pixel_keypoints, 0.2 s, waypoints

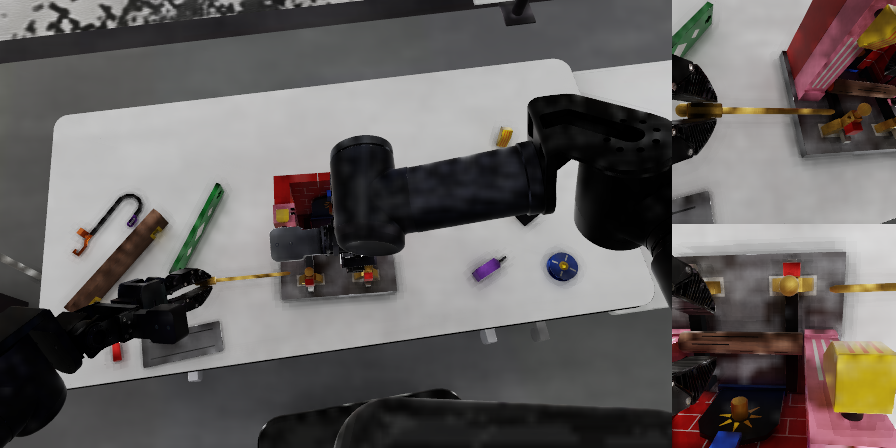R 28 40 875, -2 10 99, -8 -99 10, 38. L -243 108 862, 45 -17 87, 9 99 15, 14. Camera 925, 0 -36 -93

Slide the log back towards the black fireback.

R519525500516558499514506500 L324622509375599506374583509
